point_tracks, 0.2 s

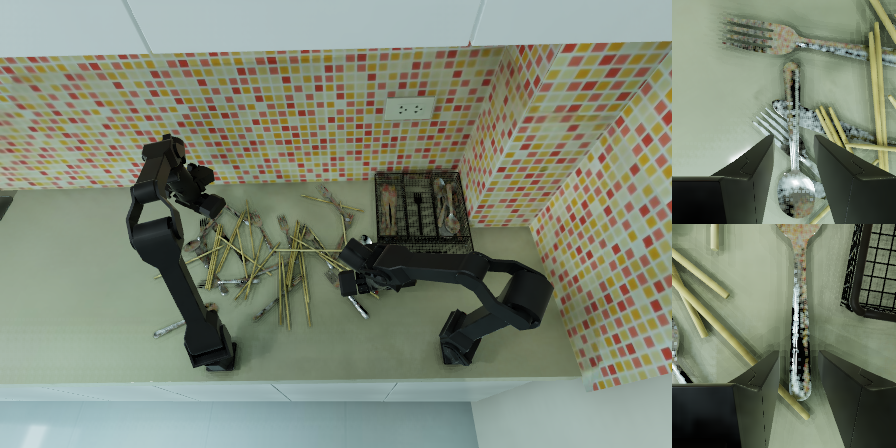R 100 154 939, -1 25 97, 99 -14 5, 26. L -383 -36 1016, 8 51 86, 88 37 -30, 27. Camera 896, -3 -53 -84
0: (379.7, 277.3, 0.823)
1: (365.2, 283.5, 0.938)
2: (382.2, 280.9, 0.940)
10: (184.1, 186.3, 0.913)
11: (209.1, 214.3, 1.009)
12: (196.6, 208.4, 1.023)

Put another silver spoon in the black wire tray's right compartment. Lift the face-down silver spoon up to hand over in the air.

0: (380.5, 281.1, 0.820)
1: (366.0, 286.7, 0.935)
2: (382.9, 284.1, 0.937)
10: (194.4, 184.3, 0.943)
11: (216.7, 212.5, 1.038)
12: (204.2, 207.1, 1.051)
